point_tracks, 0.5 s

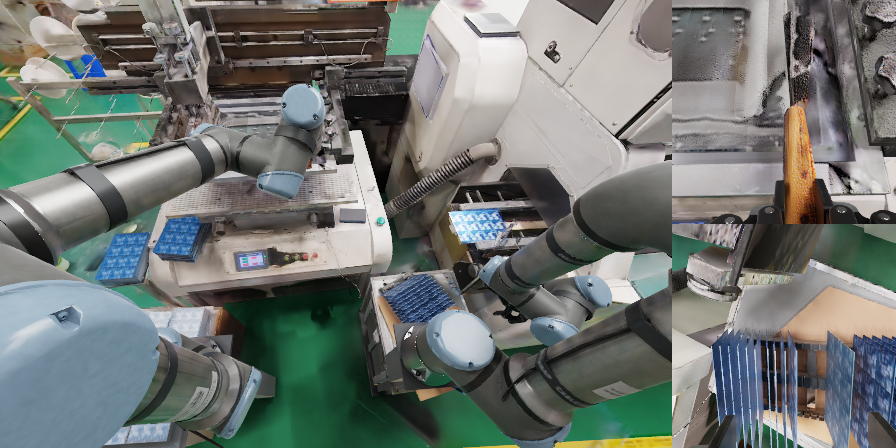R 498 253 883, -28 33 90, 46 87 -17, 88. L -83 -192 765, -9 3 100, 99 -10 9, 23. Camera 998, 2 -56 -83
0: (519.4, 297.6, 0.775)
1: (477.7, 285.7, 0.892)
2: (495.9, 315.6, 0.874)
10: (305.9, 143.0, 0.645)
11: (314.6, 156.3, 0.767)
12: (299.5, 157.4, 0.763)

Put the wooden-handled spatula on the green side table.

0: (519.3, 297.6, 0.775)
1: (477.7, 285.7, 0.892)
2: (495.8, 315.5, 0.874)
10: (247.5, 130.0, 0.554)
11: (268.8, 145.4, 0.674)
12: (260.8, 145.1, 0.674)
